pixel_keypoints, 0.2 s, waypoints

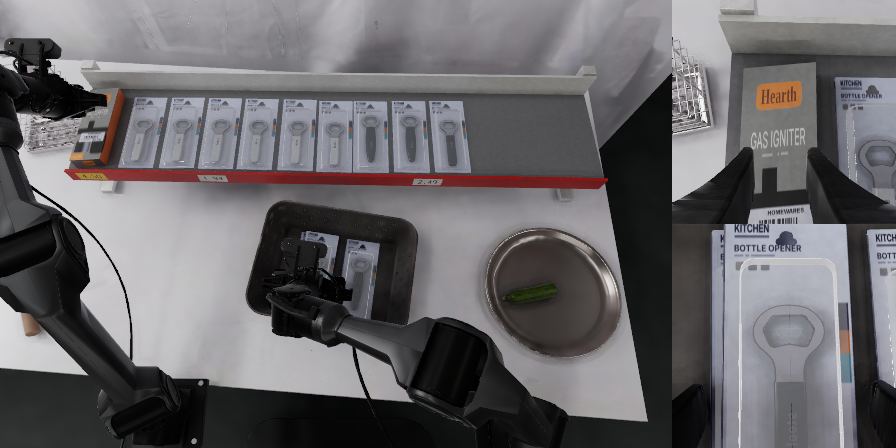R -46 111 886, 10 -7 99, 99 13 -9, 85. L -469 -220 830, 4 -17 99, 100 2 -4, 27. Camera 881, -1 -40 -92

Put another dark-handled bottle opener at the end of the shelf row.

R467605502454579502503590502 L201311500257322500235321500
